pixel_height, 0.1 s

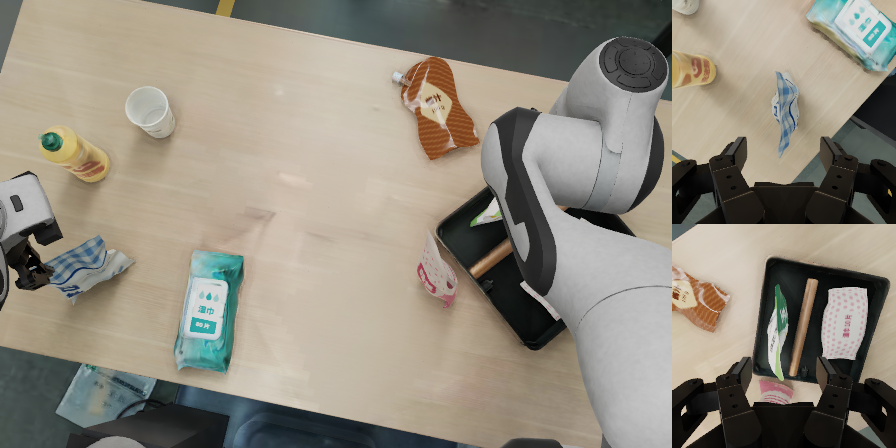R 312 1015 279, 3 100 -5, 75 -6 -66, 58. L -433 1026 157, 0 100 0, 44 0 -90, 66. Camera 1300, 0 98 19, 100 0 0

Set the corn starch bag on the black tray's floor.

R551166287500500499499 L035249273500500500500
